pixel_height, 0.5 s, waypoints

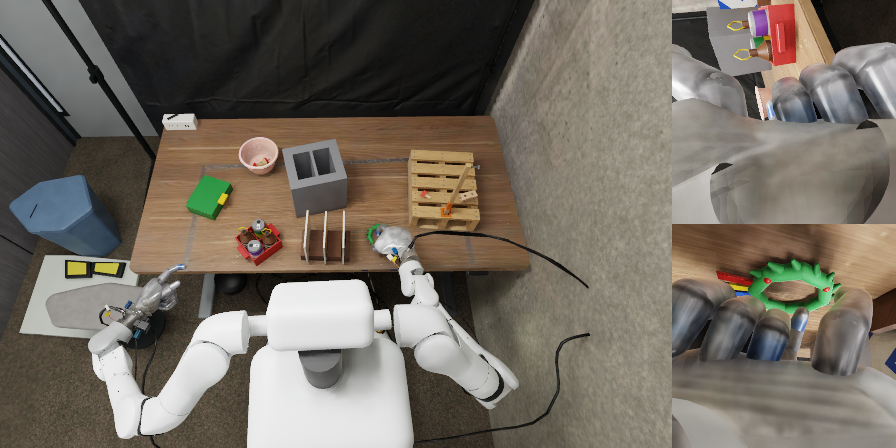R 135 1313 617, -44 87 22, -39 3 -92, 34, tips -49 -148 219, -51 -202 220, -19 -163 137, 2 -167 131, 22 -172 125. L -511 1220 439, 96 -7 27, -17 65 74, 91, tips -53 115 214, -58 226 214, -11 152 136, 10 155 132, 31 158 127. Camera 1350, -1 89 46, 100 1 0

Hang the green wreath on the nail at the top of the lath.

R375244007500503501499r500500500 L182280130500500500501t500501500i500500500r500500500
